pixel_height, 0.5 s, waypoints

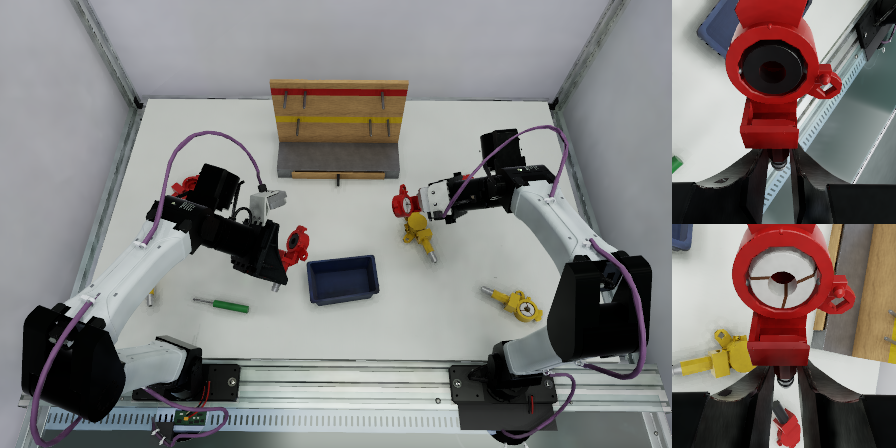R 174 781 501, -81 55 20, -19 -56 80, 17. L -104 787 340, 74 67 0, 58 -65 -49, 17. Camera 938, 0 87 50, 100 0 0

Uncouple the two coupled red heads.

R484218093470515431483 L220232095502502564483
